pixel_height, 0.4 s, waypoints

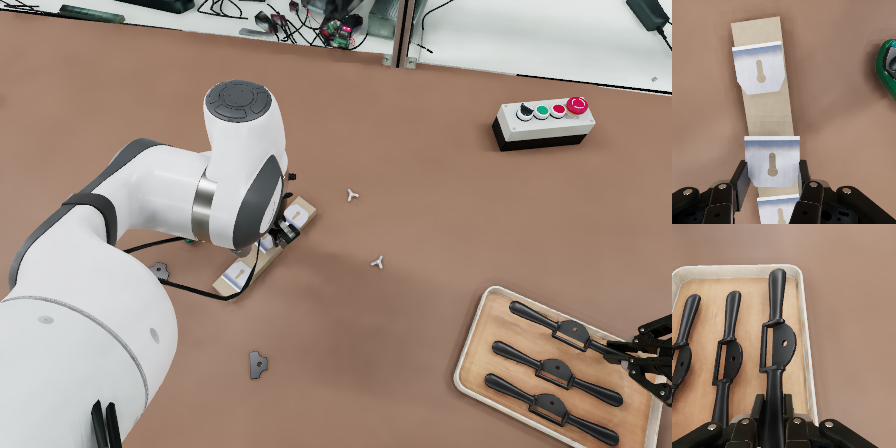R 430 716 144, -51 82 27, 46 0 89, 19. L -118 716 354, -4 100 5, -70 -6 71, 44. Camera 771, 0 89 46, 100 0 0

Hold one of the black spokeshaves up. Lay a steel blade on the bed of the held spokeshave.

R560345065500499500481 L269232057506593503461
